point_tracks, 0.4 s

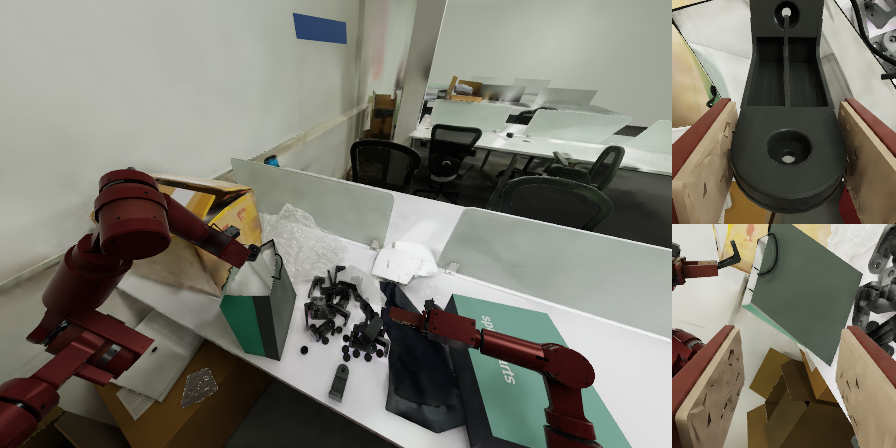R 140 209 487, -88 -11 46, 34 52 78, 34. L -251 81 533, 7 44 89, 89 37 -25, 35. Base. Camera 702, 2 -78 -62
0: (457.4, 333.3, 0.432)
1: (395.9, 313.0, 0.466)
2: (398.7, 317.4, 0.508)
10: (206.4, 238.0, 0.426)
11: (244.3, 261.1, 0.526)
12: (227.4, 252.1, 0.540)
base: (0.000, 0.000, 0.000)

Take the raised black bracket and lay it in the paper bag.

0: (457.4, 333.3, 0.432)
1: (395.9, 313.0, 0.466)
2: (398.7, 317.3, 0.508)
10: (215.4, 242.5, 0.444)
11: (245.0, 261.6, 0.548)
12: (238.6, 259.0, 0.553)
